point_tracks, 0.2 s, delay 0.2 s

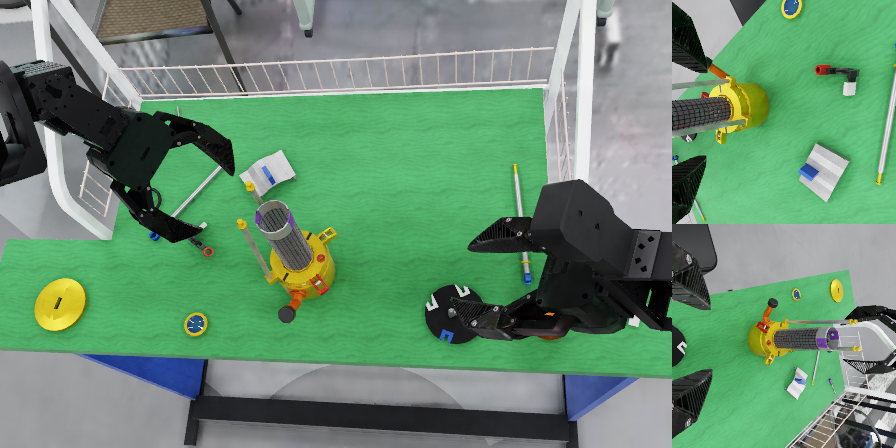R 132 53 670, -59 3 81, 37 -88 31, 57. L -140 -23 807, 59 43 68, 48 -87 13, 76. Camera 874, -16 -39 -91
0: (565.5, 279.9, 0.573)
1: (452.2, 309.5, 0.658)
2: (475.5, 242.6, 0.682)
10: (147.5, 157.6, 0.725)
11: (243.0, 172.7, 0.813)
12: (203.8, 239.4, 0.800)

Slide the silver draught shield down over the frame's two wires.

0: (565.5, 279.8, 0.573)
1: (452.1, 309.8, 0.658)
2: (475.6, 242.3, 0.682)
10: (170.1, 139.0, 0.746)
11: (252.2, 160.0, 0.846)
12: (202.4, 215.7, 0.840)
